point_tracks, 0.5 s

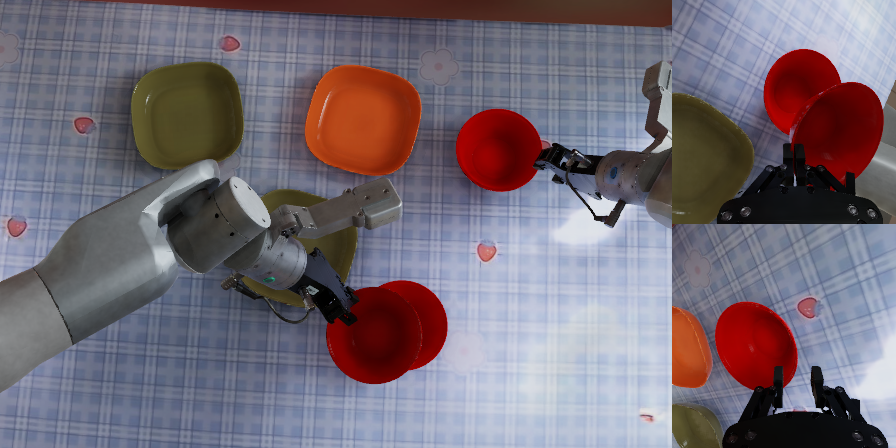R 269 -68 1138, -29 -11 95, 81 50 31, 25. L 13 86 1067, 49 32 81, 38 75 -54, 2. Camera 1178, 0 -22 -98
0: (609.4, 175.0, 1.024)
1: (540.2, 159.7, 1.131)
2: (566.9, 178.8, 1.145)
10: (293.0, 268.2, 0.970)
11: (351.3, 305.1, 1.062)
12: (344.0, 290.3, 1.073)

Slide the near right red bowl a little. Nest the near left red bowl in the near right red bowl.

0: (609.4, 175.0, 1.024)
1: (540.0, 159.8, 1.131)
2: (566.9, 178.9, 1.145)
10: (334.7, 258.5, 0.978)
11: (380.0, 296.8, 1.074)
12: (369.7, 285.6, 1.085)
